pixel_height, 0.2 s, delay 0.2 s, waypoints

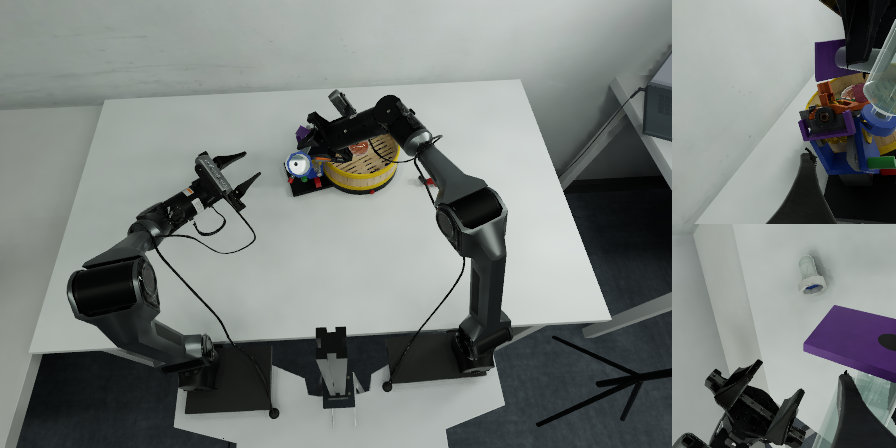R -78 699 559, -82 56 8, 55 82 -13, 22. L -206 704 514, 71 13 70, 55 51 -66, 47. Camera 924, -1 89 46, 100 1 0

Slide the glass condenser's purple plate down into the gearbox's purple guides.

R304142221483518498486 L247164221497499496501
